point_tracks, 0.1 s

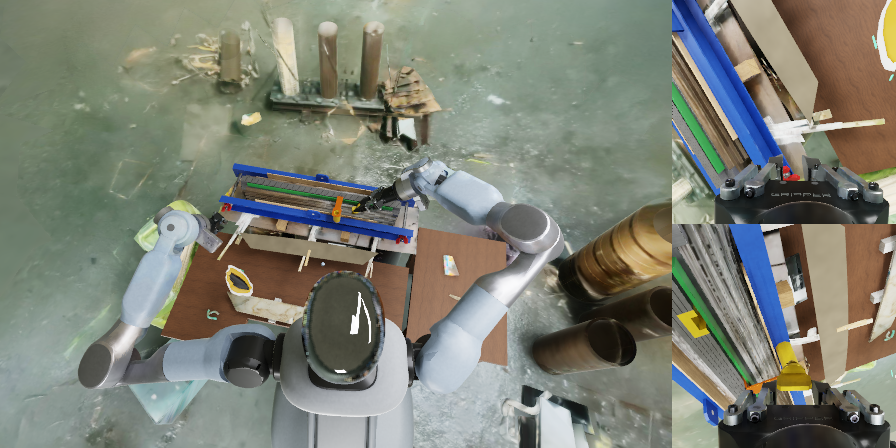R 76 -59 1238, -71 26 66, -37 65 -66, 35. L -378 3 1194, 8 -3 100, -64 76 8, 21. Camera 1794, -2 -47 -88
0: (385.0, 196.4, 1.159)
1: (360.3, 202.3, 1.256)
2: (355.1, 212.1, 1.219)
10: (209.0, 226.2, 1.074)
11: (220.7, 229.4, 1.195)
12: (228.2, 220.2, 1.192)

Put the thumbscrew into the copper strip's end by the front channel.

0: (370.3, 191.1, 1.150)
1: (348.7, 203.5, 1.243)
2: (347.5, 207.8, 1.232)
10: (208.9, 226.2, 1.074)
11: (220.8, 229.3, 1.195)
12: (228.1, 220.3, 1.192)
